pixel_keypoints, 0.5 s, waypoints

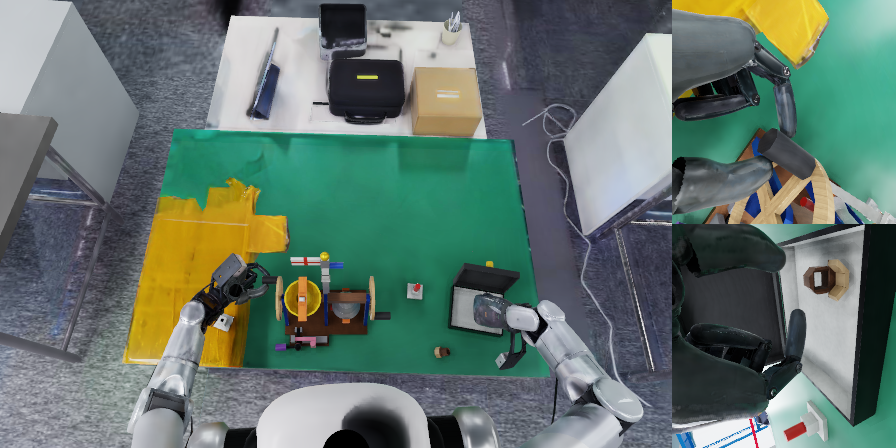R 440 256 1289, 33 -7 94, -94 -1 33, 32, tips 72 131 68, 40 134 143, 26 99 68, 2 107 71, -20 113 68. L -185 152 1227, 98 10 18, 0 87 -49, 20, tips 48 -127 83, 7 -127 145, -8 -97 68, -29 -99 69, -49 -98 67. Camera 1326, 1 -41 -91

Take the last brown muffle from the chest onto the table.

R654655528661637528645634524t499500499i500499500 L386579500431590504432579496t500500500i500501500
